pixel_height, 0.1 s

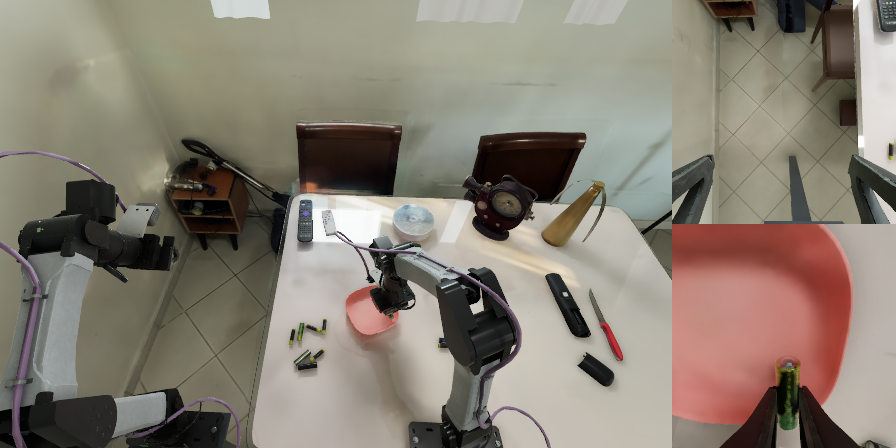R 149 844 401, 2 100 -4, 92 0 39, 13. L -389 580 402, 1 88 48, 100 2 -5, 90. Camera 885, 0 76 64, 100 0 0

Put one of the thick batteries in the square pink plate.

R388310033502500501495
